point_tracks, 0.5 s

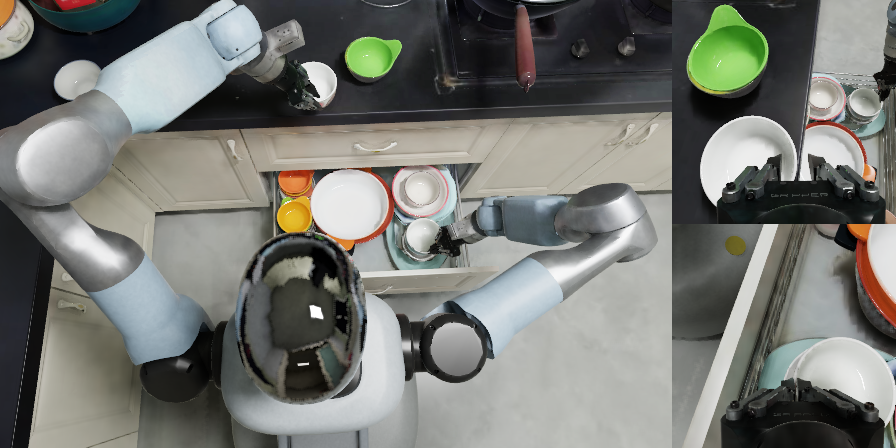R 282 85 1336, -38 36 85, -29 -92 26, 4. L -39 -268 970, 44 12 89, 21 95 -23, 29. Camera 1645, 0 -31 -95
0: (453.6, 239.3, 1.233)
1: (430.9, 256.0, 1.333)
2: (428.2, 248.6, 1.339)
10: (289.1, 79.3, 0.864)
11: (320.7, 111.8, 0.965)
12: (316.2, 91.9, 0.976)

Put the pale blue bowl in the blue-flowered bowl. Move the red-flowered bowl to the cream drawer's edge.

0: (450.6, 242.2, 1.270)
1: (429.9, 260.5, 1.368)
2: (425.7, 249.3, 1.378)
10: (288.6, 78.9, 0.865)
11: (320.1, 111.7, 0.966)
12: (315.5, 91.5, 0.978)
